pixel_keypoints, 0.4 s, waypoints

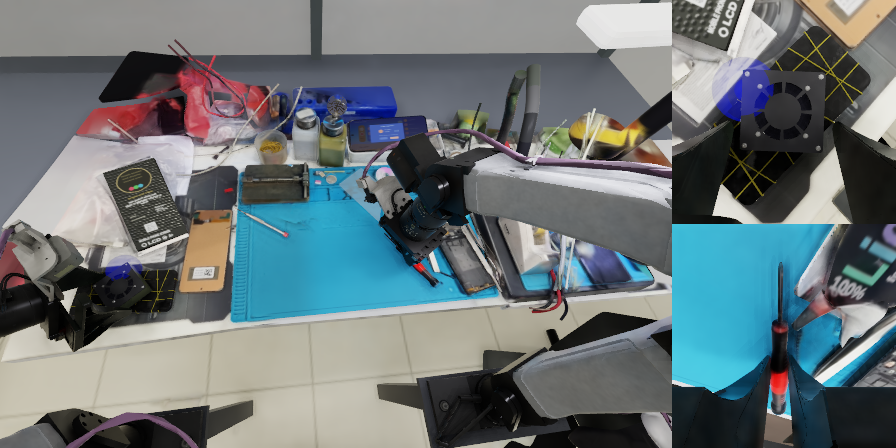R 145 64 574, -13 39 91, 76 -55 35, 14. L -375 115 489, 51 -21 84, 74 61 -30, 84. Camera 543, 6 -47 -88

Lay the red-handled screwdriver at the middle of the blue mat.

R598499447565539462573529455 L162652478287631483252564484
